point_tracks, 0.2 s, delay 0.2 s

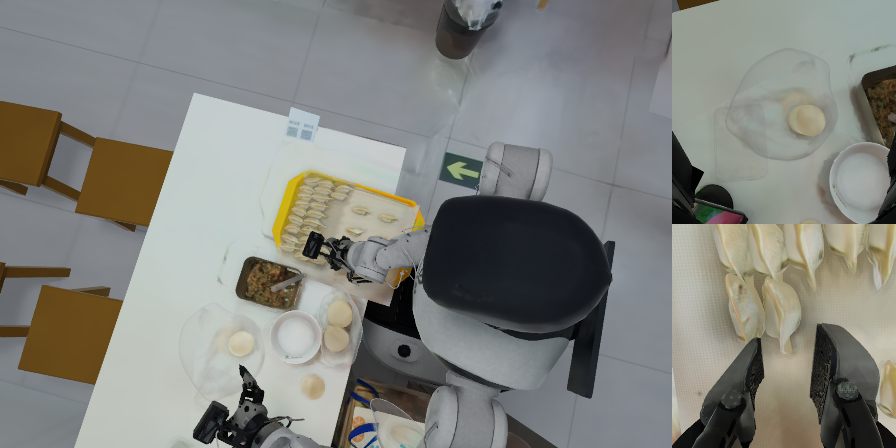R -18 79 1310, -48 -3 88, 35 -92 16, 30. L -242 364 966, -71 -34 61, 51 -85 13, 120. Camera 1365, 1 -16 -99
0: (350.9, 255.1, 1.205)
1: (326.8, 259.3, 1.306)
2: (332.8, 243.4, 1.314)
10: (257.2, 428.2, 0.893)
11: (241.0, 364.7, 0.975)
12: (205.3, 423.3, 0.957)

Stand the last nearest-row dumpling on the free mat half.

0: (345.6, 254.6, 1.235)
1: (322.6, 258.8, 1.336)
2: (328.5, 242.9, 1.344)
